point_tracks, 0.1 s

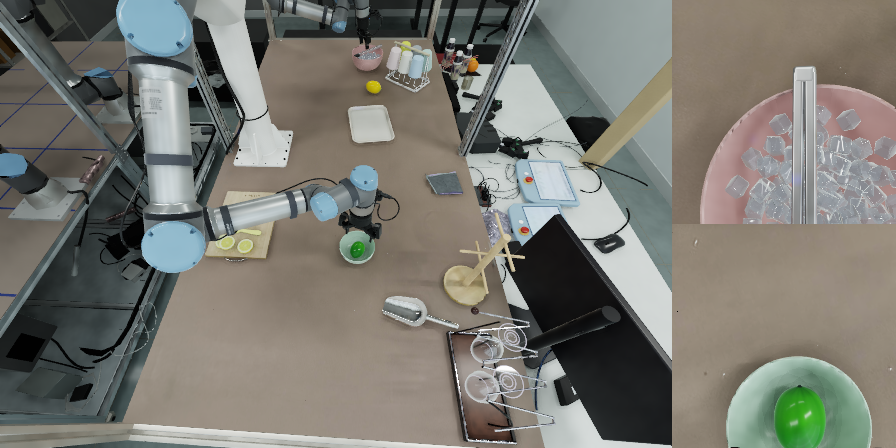R 83 45 1043, 3 56 83, 91 32 -25, 88. L 179 -1126 1825, 14 52 84, 38 76 -53, 80. Camera 1009, -3 -56 -83
0: (360.5, 217.1, 0.943)
1: (345.3, 231.6, 1.056)
2: (373.2, 241.5, 1.029)
10: (363.3, 25.1, 1.724)
11: (367.8, 49.4, 1.799)
12: (361.0, 42.6, 1.852)

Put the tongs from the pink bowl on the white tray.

0: (360.5, 217.1, 0.943)
1: (345.4, 231.5, 1.056)
2: (373.2, 241.4, 1.029)
10: (365.0, 27.5, 1.737)
11: (368.5, 50.6, 1.819)
12: (363.5, 45.6, 1.857)
